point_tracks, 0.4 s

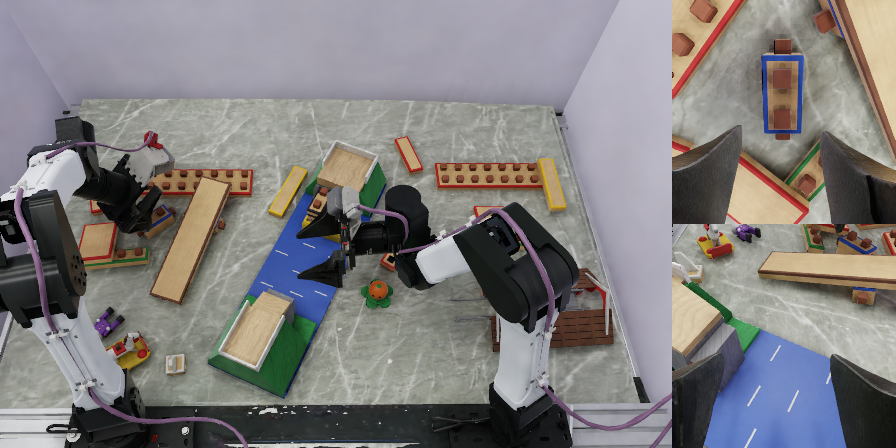R -58 52 976, -100 8 2, -5 -85 52, 78. L -375 -19 1069, 37 17 91, 65 65 -38, 57. Camera 974, 3 -52 -85
0: (371.3, 248.6, 0.973)
1: (303.6, 278.9, 0.950)
2: (302.3, 229.8, 1.001)
10: (92.9, 201.2, 0.959)
11: (151.3, 227.3, 1.054)
12: (130.5, 201.4, 1.083)

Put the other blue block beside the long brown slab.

0: (371.3, 248.6, 0.973)
1: (303.6, 278.9, 0.950)
2: (302.2, 229.7, 1.001)
10: (101.5, 206.7, 0.984)
11: (158.1, 232.1, 1.078)
12: (137.3, 206.8, 1.108)
